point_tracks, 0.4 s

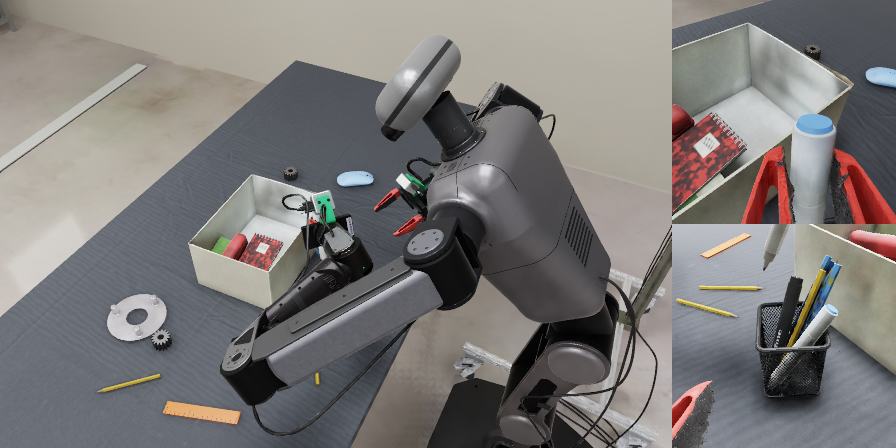R 129 -11 1391, -83 56 -5, -46 -62 64, 89. L -40 -6 1284, -30 -32 90, 94 -26 22, 16. Camera 1127, 0 -72 -69
0: (430.9, 191.7, 1.397)
1: (401.8, 233.9, 1.356)
2: (378.4, 206.0, 1.426)
10: (333.8, 240.3, 1.176)
11: (325.5, 219.4, 1.288)
12: (310.2, 223.6, 1.280)

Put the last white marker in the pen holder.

0: (431.2, 191.7, 1.398)
1: (402.2, 234.0, 1.358)
2: (378.6, 205.8, 1.428)
10: (353.4, 250.6, 1.227)
11: (332.4, 222.8, 1.322)
12: (324.9, 227.2, 1.318)
